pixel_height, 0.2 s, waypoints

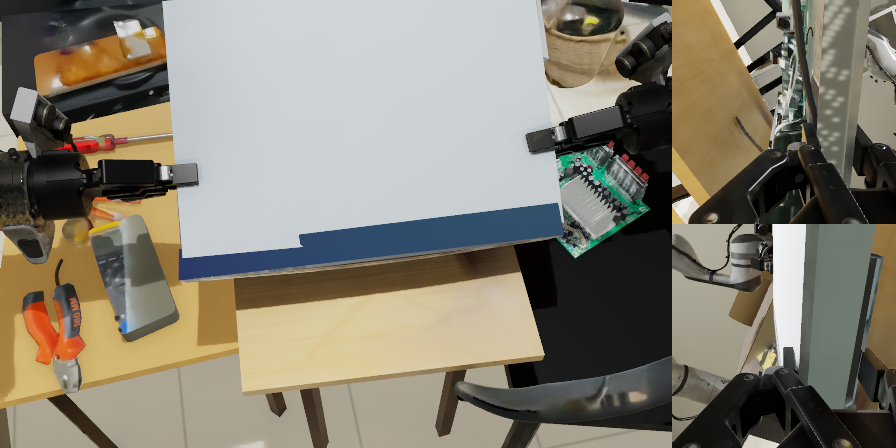R 195 782 573, -98 7 -19, -1 91 42, 50. L -201 755 523, 99 6 11, 10 -90 -42, 28. Camera 884, -4 86 52, 100 4 0

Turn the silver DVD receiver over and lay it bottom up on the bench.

R534124132473506503460 L183161151472496490472
